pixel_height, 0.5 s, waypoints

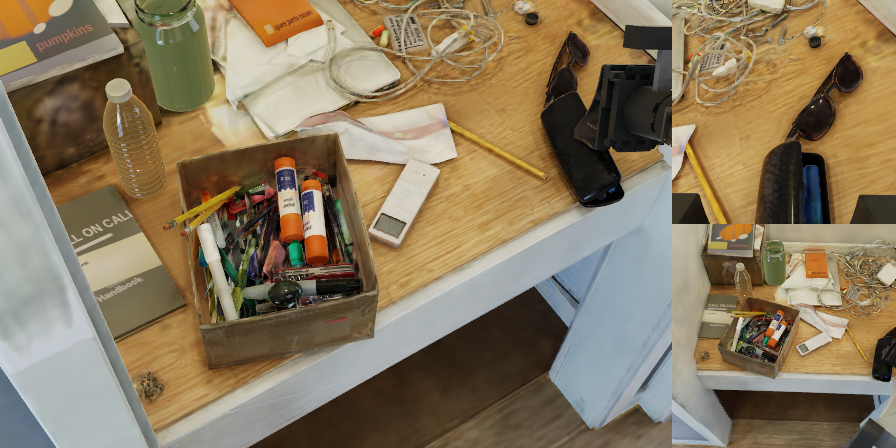R 325 878 731, -35 59 73, 94 26 24, 31. Camera 940, 0 83 56, 100 0 0

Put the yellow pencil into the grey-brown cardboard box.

R603133060504497482514
